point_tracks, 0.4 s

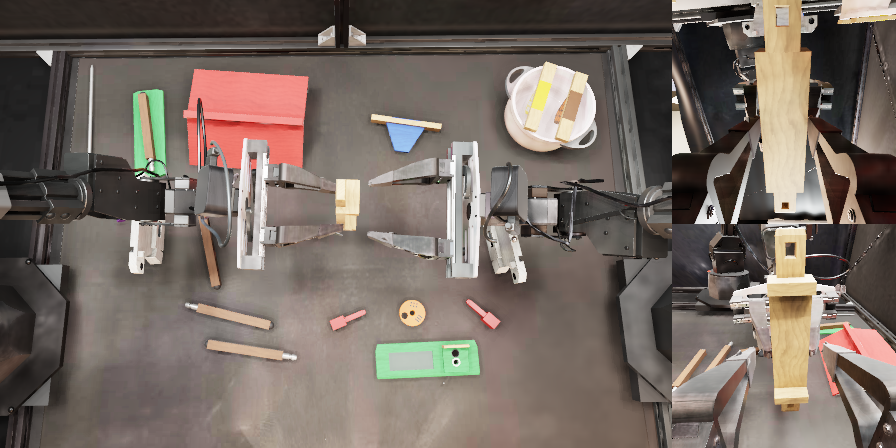R 48 -17 556, -100 -3 1, 3 -99 13, 51. L -2 -18 583, 100 4 -3, 5 -99 13, 35. Camera 705, -1 -20 -98
0: (485.5, 212.2, 0.555)
1: (377.9, 240.6, 0.552)
2: (379.0, 178.3, 0.561)
10: (233.0, 204.2, 0.587)
11: (335.2, 185.4, 0.587)
12: (333.0, 231.8, 0.579)

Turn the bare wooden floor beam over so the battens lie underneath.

0: (490.0, 213.6, 0.556)
1: (382.4, 242.0, 0.553)
2: (383.7, 179.1, 0.563)
10: (233.0, 204.1, 0.587)
11: (334.5, 200.1, 0.584)
12: (333.7, 216.9, 0.582)
